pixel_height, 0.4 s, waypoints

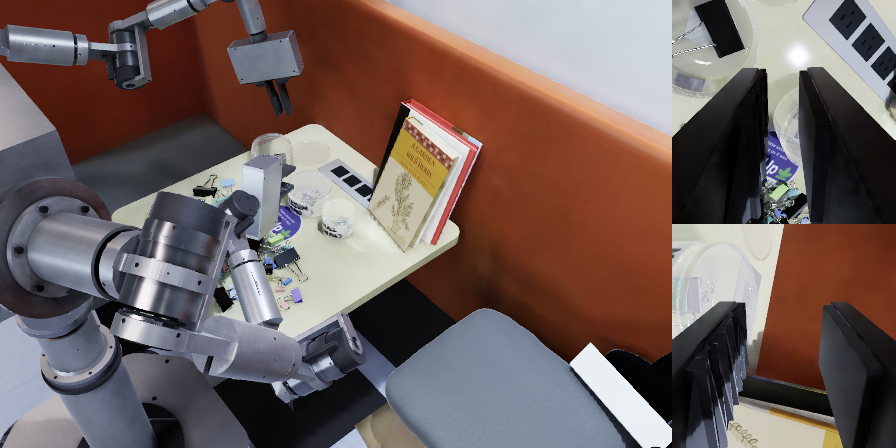R -107 801 982, 33 34 88, 12 -94 32, 31. L -125 758 1181, 24 96 -12, 95 -26 -18, 13. Camera 939, 0 69 72, 100 1 0

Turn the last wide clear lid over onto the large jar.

R286178139500500500499 L291128059528524504498
